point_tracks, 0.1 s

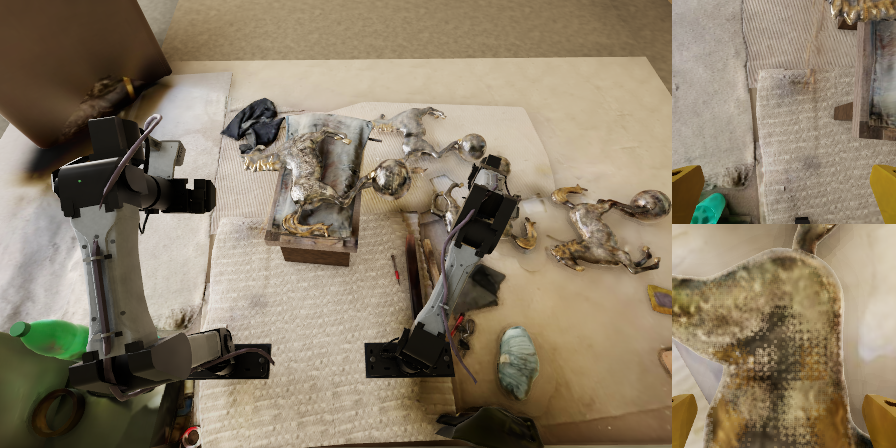R 481 -15 1094, 44 49 75, -30 87 -40, 94. L -308 -54 678, 1 -1 100, 100 0 -1, 94. Camera 1026, -1 -47 -88
0: (481.2, 198.9, 1.003)
1: (487.5, 204.3, 1.116)
2: (483.2, 234.9, 1.071)
10: (147.6, 192.1, 0.558)
11: (210.1, 197.1, 0.677)
12: (153.2, 196.9, 0.679)

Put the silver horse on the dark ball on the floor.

0: (480.1, 200.8, 1.014)
1: (485.3, 206.1, 1.129)
2: (481.8, 236.4, 1.082)
10: (147.6, 192.1, 0.558)
11: (210.0, 197.0, 0.677)
12: (153.2, 196.9, 0.678)
